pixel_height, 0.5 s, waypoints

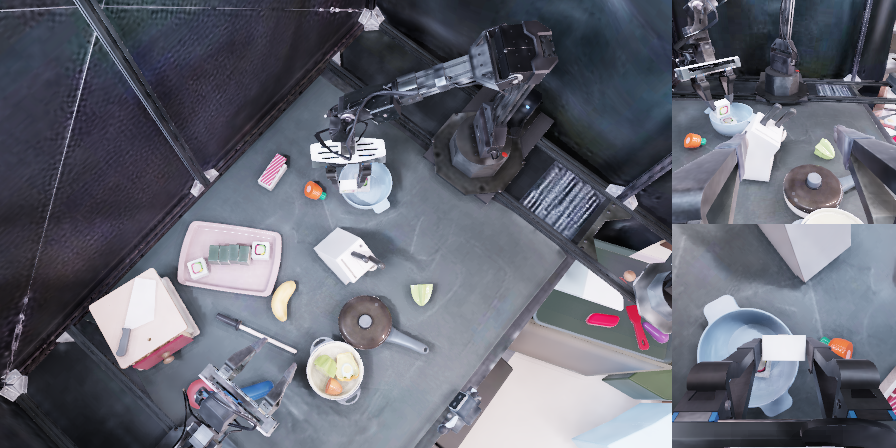R 14 1195 439, 1 96 -29, -100 -1 -7, 36. L -111 1020 67, 64 1 77, 77 -9 -64, 59. Camera 1301, -1 96 28, 100 1 0

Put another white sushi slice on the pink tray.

R280203110549445515482 L277356281500500500500
